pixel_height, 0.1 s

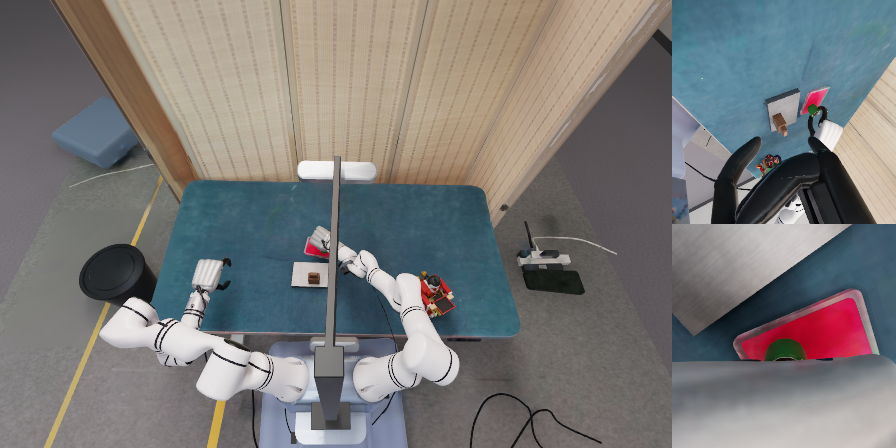R -38 1261 701, -1 100 0, -81 -1 58, 38, tips -26 93 125, -43 123 147, -35 73 84, -48 74 69, -61 80 56. L -362 1090 500, 64 70 32, 3 -44 90, 47, tips 31 86 122, 52 129 139, 44 73 82, 57 75 69, 70 80 55. Camera 1303, 1 84 54, 100 -1 0

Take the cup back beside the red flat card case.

R325247042500500500462t500500500i500500500 L228274213500500500503t500500500i500499500
